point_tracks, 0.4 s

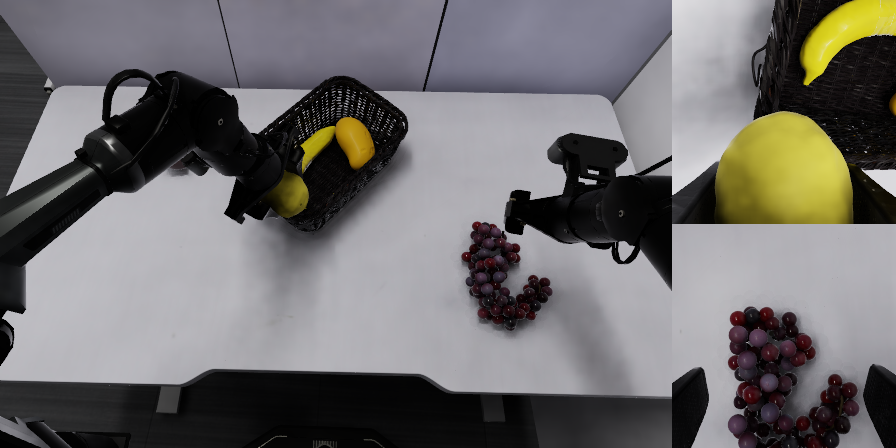R 284 -4 604, 1 4 100, 98 18 -2, 82. L -79 -46 632, 24 30 92, 51 -85 15, 59. Camera 693, 0 -47 -88
0: (590.0, 215.8, 0.484)
1: (504.4, 214.4, 0.605)
2: (577.4, 227.3, 0.603)
10: (246.1, 154.9, 0.521)
11: (295.8, 169.5, 0.638)
12: (266.8, 215.2, 0.626)

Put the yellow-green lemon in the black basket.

0: (589.9, 215.8, 0.484)
1: (504.4, 214.3, 0.605)
2: (577.1, 227.2, 0.603)
10: (274.7, 125.6, 0.558)
11: (309.4, 153.2, 0.673)
12: (296.4, 174.3, 0.668)
